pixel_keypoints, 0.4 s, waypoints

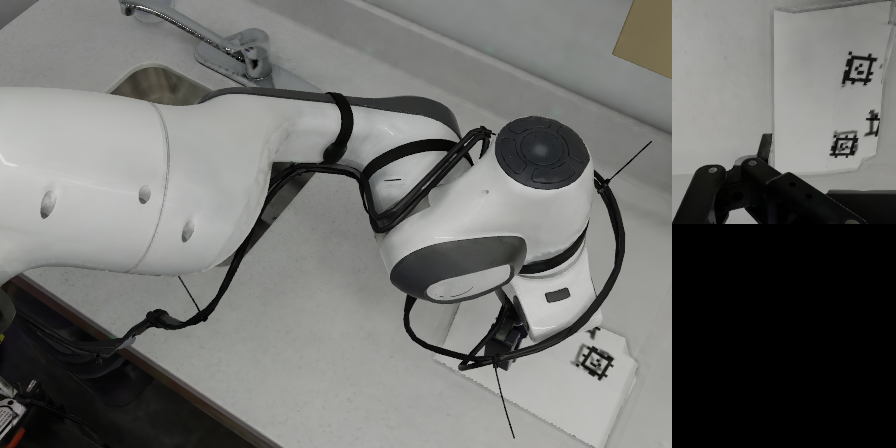R 211 110 865, 17 48 86, 51 -79 34, 88. Camera 926, 0 -55 -83

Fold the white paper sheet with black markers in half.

R681581498659701502697584498
